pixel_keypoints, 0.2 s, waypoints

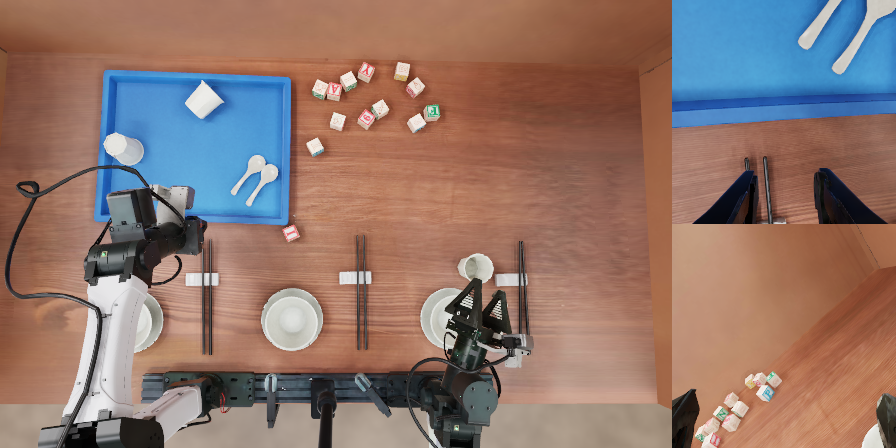R 284 127 739, 35 -94 8, 71 31 63, 91. L -287 5 815, 17 -21 96, 98 5 -17, 27. Camera 940, 3 -8 -100

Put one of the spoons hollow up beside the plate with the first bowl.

R631694500637592500665611500 L337496491381480495356473491
